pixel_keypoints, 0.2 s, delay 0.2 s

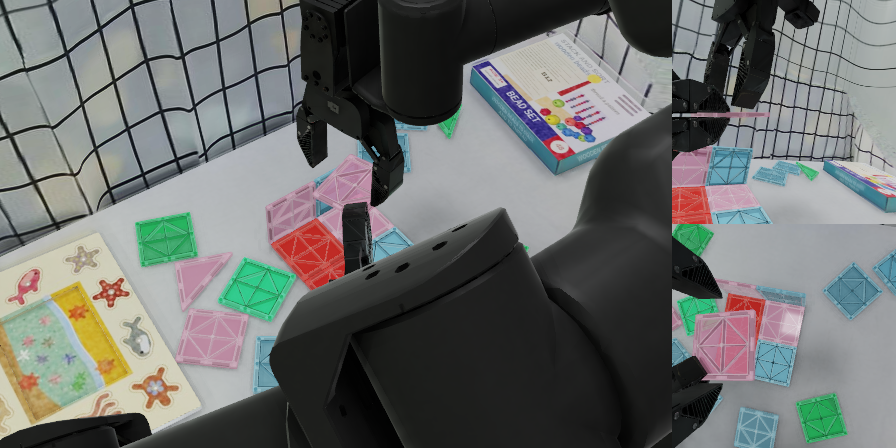R 19 -45 974, 0 64 77, 76 51 -42, 88. L 24 -10 957, -1 -77 63, 19 62 76, 6. Camera 872, 0 -64 -77

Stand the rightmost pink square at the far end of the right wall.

R518327500480408501553477499 L526612512522492509514478516
